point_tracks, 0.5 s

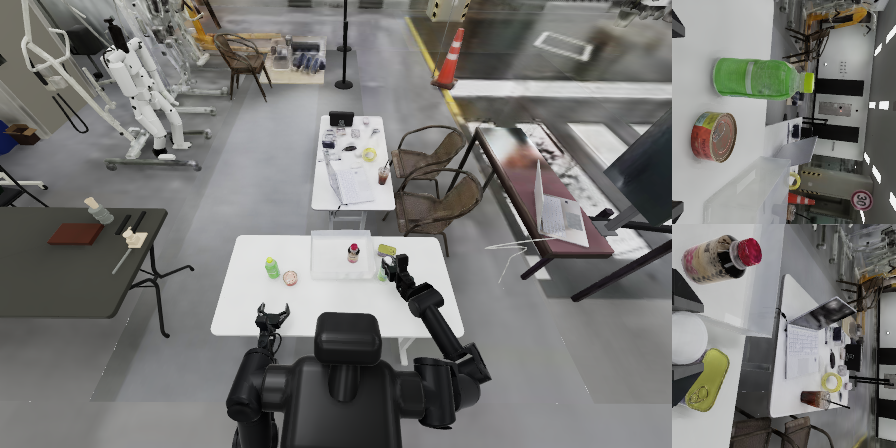R 251 177 1277, -21 -44 87, 98 -16 15, 38. L -282 365 1255, 7 -72 69, 99 0 -10, 107. Camera 1290, 1 -62 -78
0: (398.4, 275.9, 1.172)
1: (382.4, 261.9, 1.273)
2: (393.8, 259.6, 1.281)
10: (270.4, 326.1, 1.172)
11: (289.5, 301.4, 1.248)
12: (263.5, 300.8, 1.261)

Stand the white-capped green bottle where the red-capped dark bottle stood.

0: (398.0, 276.6, 1.177)
1: (385.8, 261.9, 1.281)
2: (389.7, 261.1, 1.284)
